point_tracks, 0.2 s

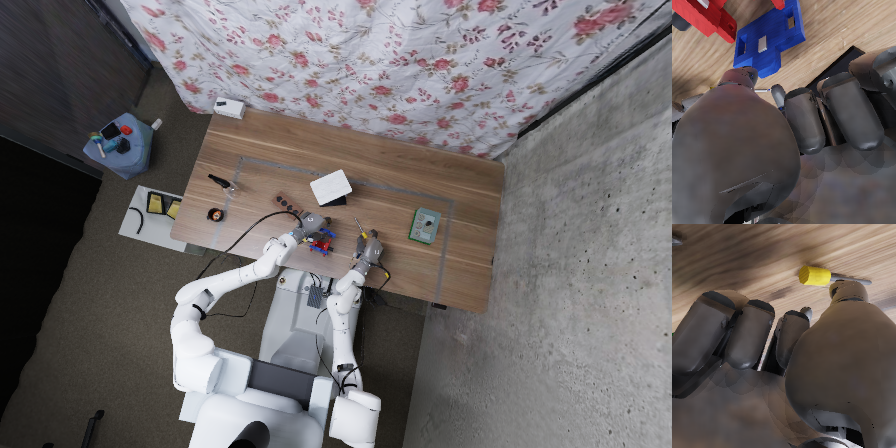R 132 49 1282, -18 -40 90, -92 38 -2, 29, tips -27 -150 234, -25 -188 233, 0 -139 141, 17 -145 132, 34 -150 121. L -38 25 1226, 28 27 92, 23 -95 21, 22, tips -40 152 233, -39 183 232, -8 139 139, 10 147 132, 30 150 125. Camera 1305, 0 -20 -98
0: (373.6, 247.8, 1.175)
1: (370.7, 232.9, 1.283)
2: (360.5, 237.1, 1.282)
3: (-0.027, -0.150, 0.234)
4: (-0.025, -0.188, 0.233)
5: (0.000, -0.139, 0.141)
6: (0.017, -0.145, 0.132)
7: (0.034, -0.150, 0.121)
10: (317.5, 222.2, 1.116)
11: (328.3, 225.2, 1.231)
12: (325.9, 234.7, 1.222)
13: (-0.040, 0.152, 0.233)
14: (-0.039, 0.183, 0.232)
15: (-0.008, 0.139, 0.139)
16: (0.010, 0.147, 0.132)
17: (0.030, 0.150, 0.125)

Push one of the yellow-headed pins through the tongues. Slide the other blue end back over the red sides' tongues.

0: (373.3, 248.6, 1.190)
1: (370.3, 233.9, 1.298)
2: (360.5, 238.0, 1.298)
3: (-0.028, -0.150, 0.234)
4: (-0.025, -0.187, 0.233)
10: (317.4, 223.0, 1.131)
11: (328.2, 225.8, 1.246)
12: (325.8, 235.8, 1.236)
14: (-0.039, 0.182, 0.232)
